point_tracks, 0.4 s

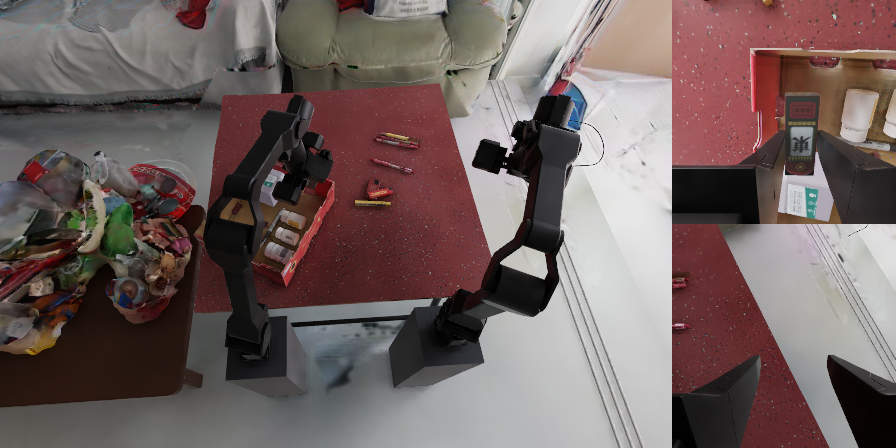R 404 -122 819, 21 2 98, 92 33 -21, 50. L -83 -115 920, 10 31 95, -36 90 -26, 19. Camera 879, -1 -49 -87
0: (527.7, 161.0, 0.702)
1: (495.8, 166.5, 0.826)
2: (527.0, 175.6, 0.812)
10: (294.0, 157.0, 0.806)
11: (300.9, 186.1, 0.915)
12: (306.7, 173.2, 0.925)

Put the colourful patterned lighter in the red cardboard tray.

0: (527.7, 161.0, 0.702)
1: (495.7, 166.4, 0.826)
2: (527.1, 175.6, 0.811)
10: (282.8, 178.9, 0.886)
11: (292.3, 198.3, 0.999)
12: (295.3, 192.1, 1.003)
